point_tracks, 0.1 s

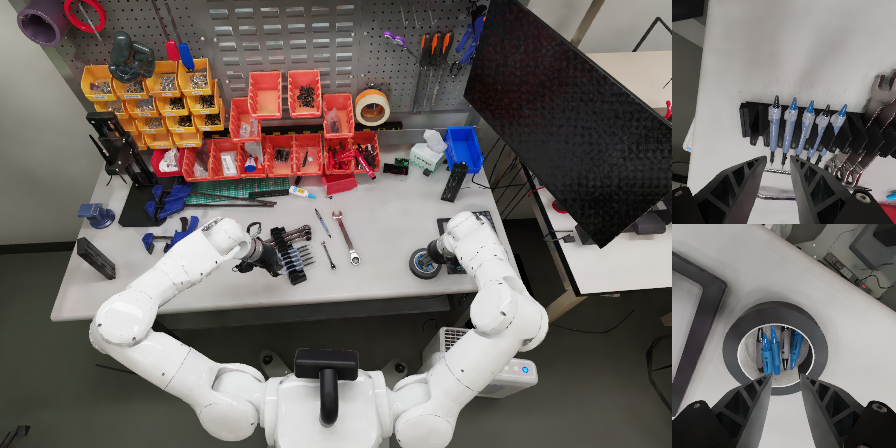R 303 112 1278, -14 33 93, -83 47 -29, 23. L -174 125 1250, 41 30 86, -49 -73 48, 18. Camera 1216, 0 -53 -85
0: (441.2, 247.9, 1.166)
1: (431.7, 254.5, 1.284)
2: (422.0, 260.8, 1.272)
10: (261.6, 253.6, 1.147)
11: (280.2, 257.6, 1.260)
12: (285.2, 266.7, 1.241)

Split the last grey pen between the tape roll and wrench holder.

0: (441.3, 247.6, 1.165)
1: (432.0, 254.2, 1.283)
2: (422.0, 260.7, 1.270)
10: (270.3, 248.4, 1.150)
11: (284.5, 252.4, 1.267)
12: (292.1, 261.6, 1.248)
